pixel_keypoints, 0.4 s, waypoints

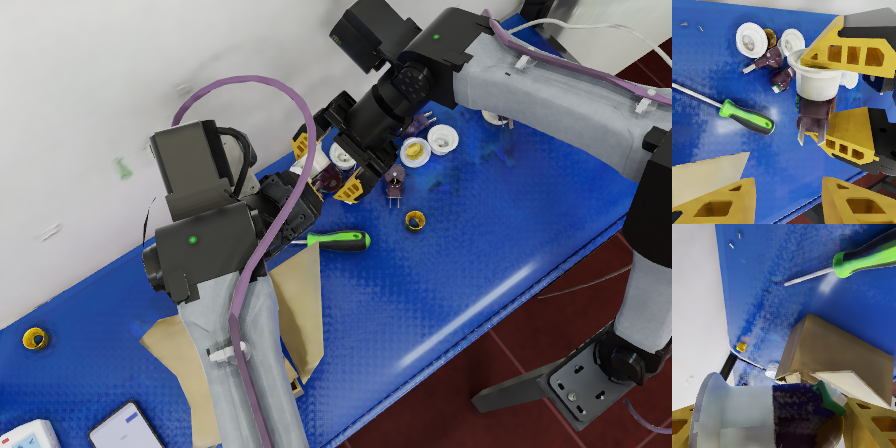R -16 -66 718, -59 53 61, 72 69 10, 57. L -51 -18 643, 29 -20 93, 74 -57 -36, 29. Camera 816, 0 -36 -93

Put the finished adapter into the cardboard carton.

R545327491471408486492438482 L406502479467443481439477481
